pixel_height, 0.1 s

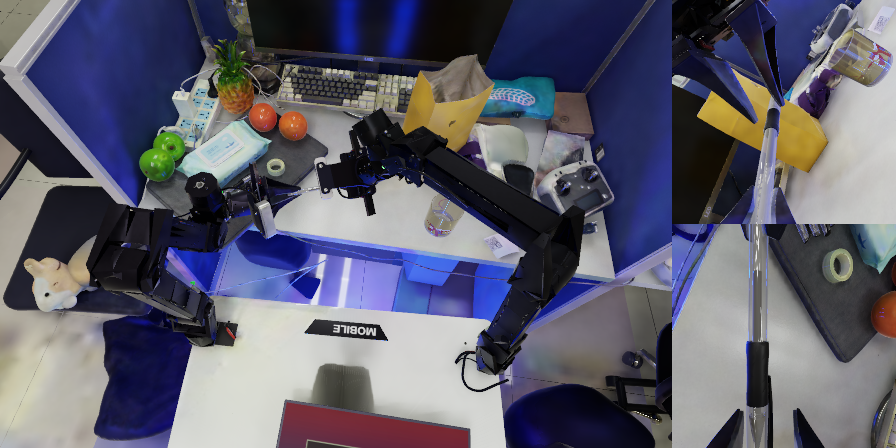R 26 701 484, -46 82 33, -23 -47 85, 24. L -79 715 462, 97 0 24, 11 89 -45, 8. Camera 894, 1 88 47, 100 -1 0

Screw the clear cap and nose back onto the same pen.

R354178198501502498499 L294192178440500485492
